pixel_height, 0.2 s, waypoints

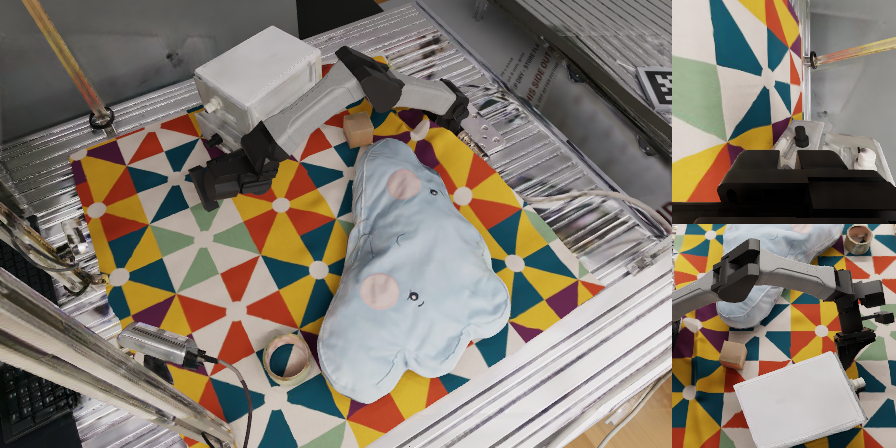R -226 801 651, -60 49 63, -21 -86 47, 0. Camera 869, 1 87 50, 100 -1 0

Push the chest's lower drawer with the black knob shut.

R244148068500502496500
